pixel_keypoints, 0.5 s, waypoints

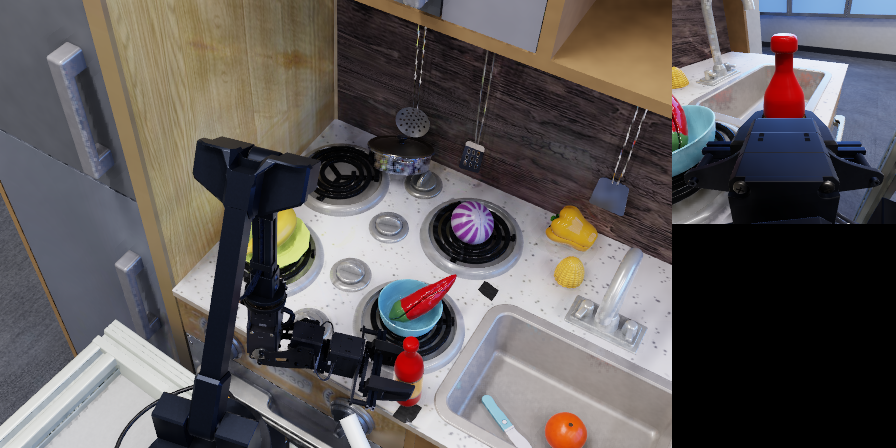R 73 170 942, 97 23 1, -16 75 -65, 31. Camera 874, 0 -65 -76

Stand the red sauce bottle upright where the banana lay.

R461691502568686509561769494
